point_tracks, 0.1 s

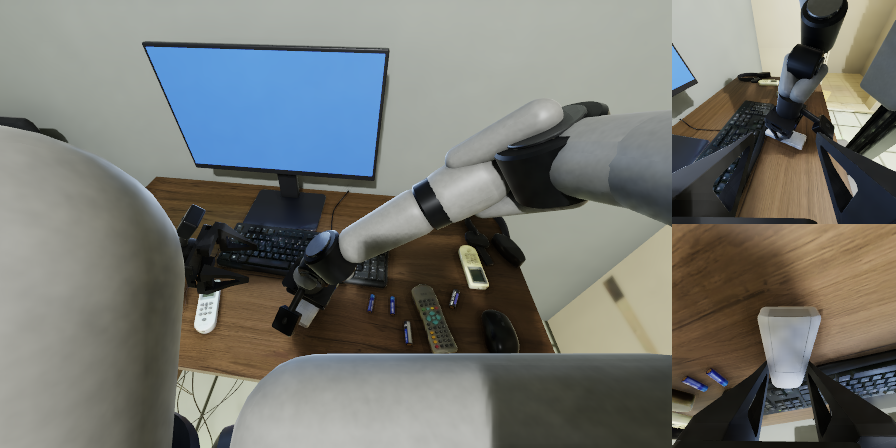R -48 164 622, 3 56 83, -89 -37 28, 44. L -168 71 513, 97 17 17, 0 72 -70, 73. Base. Camera 597, -1 -70 -72
0: (309.1, 274.7, 0.522)
1: (327.4, 302.1, 0.613)
2: (303.1, 289.6, 0.631)
10: (178.7, 252.3, 0.492)
11: (241.0, 283.3, 0.481)
12: (252.3, 243.0, 0.546)
base: (0.000, 0.000, 0.000)

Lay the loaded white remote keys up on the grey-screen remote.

0: (314.4, 267.6, 0.522)
1: (324.0, 299.2, 0.609)
2: (304.9, 286.7, 0.624)
10: (178.7, 252.4, 0.492)
11: (240.9, 283.7, 0.480)
12: (252.3, 242.9, 0.546)
base: (0.000, 0.000, 0.001)
